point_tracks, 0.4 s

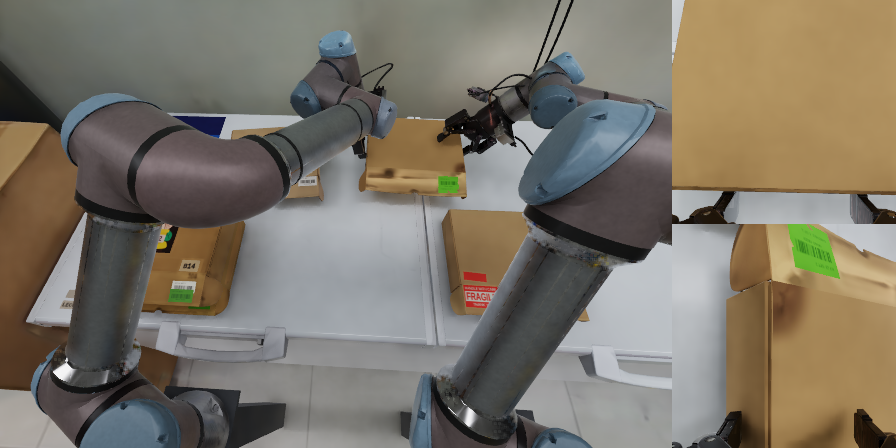R 322 -220 880, -57 36 74, -81 -36 -45, 88. L 82 -230 912, 27 50 82, -9 86 -50, 88. Camera 750, -2 -50 -87
0: (487.2, 122.3, 0.791)
1: (459.8, 156.1, 0.904)
2: (435.6, 138.2, 0.856)
10: (355.1, 114.4, 0.813)
11: (362.8, 160.3, 0.885)
12: (364.6, 133.6, 0.939)

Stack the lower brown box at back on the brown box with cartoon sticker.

0: (489.8, 115.6, 0.774)
1: (461.5, 150.8, 0.887)
2: (436.9, 132.2, 0.838)
10: (356.2, 108.1, 0.795)
11: (364.3, 155.4, 0.867)
12: (366.1, 128.4, 0.920)
